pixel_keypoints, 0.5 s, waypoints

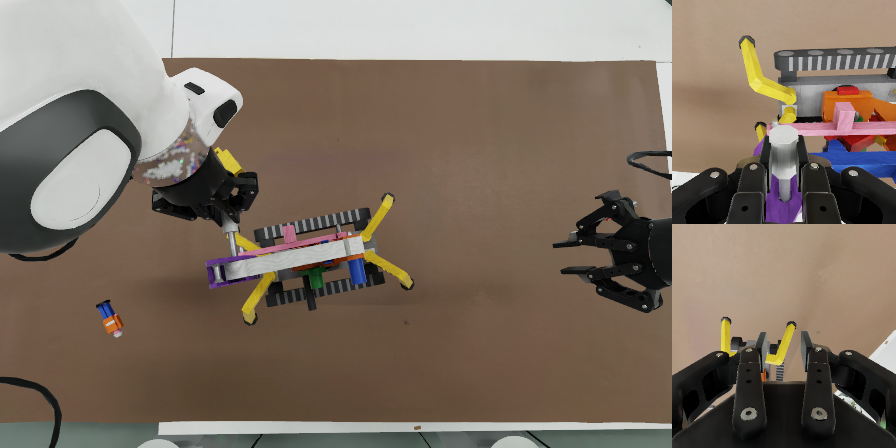R 328 47 485, -33 14 93, 24 97 -6, 35. L -158 -11 499, 5 37 93, 99 -17 1, 20. Camera 748, 0 -11 -99

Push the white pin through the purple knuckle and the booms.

R836542500 L350444484397496491384500491
